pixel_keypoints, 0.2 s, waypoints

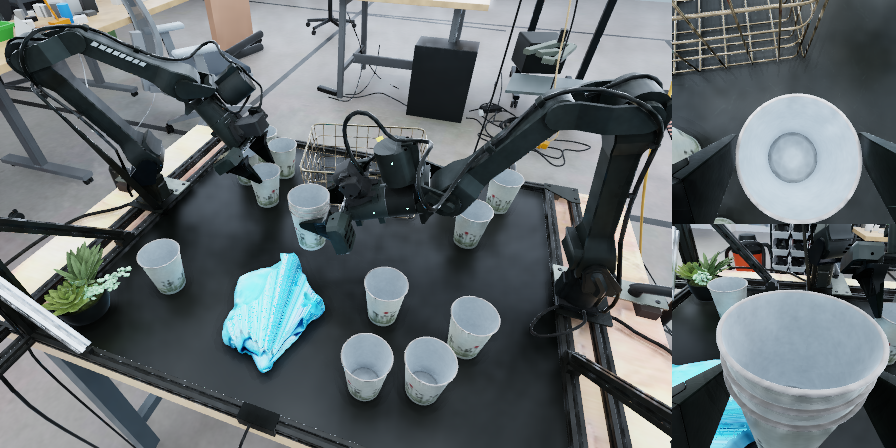R -44 -22 700, -92 11 37, 21 -66 72, 72. L -167 -125 890, 58 70 42, -24 64 -73, 75. Camera 593, 0 -74 -67

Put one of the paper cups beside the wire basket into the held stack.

R539469500469505503482460497 L391351492420429495435400490
